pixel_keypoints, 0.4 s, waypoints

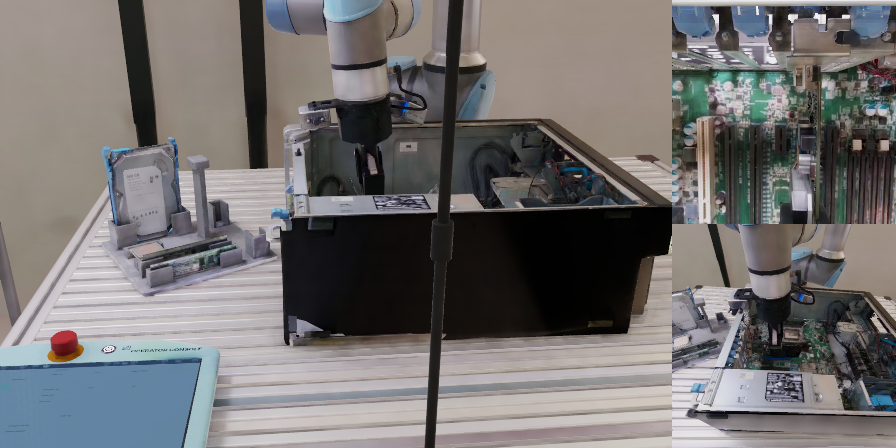R 55 -16 981, 11 92 38, -7 -37 93, 15. Camera 463, -1 -92 -39

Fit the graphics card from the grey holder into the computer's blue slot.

R530369502538492509537484495
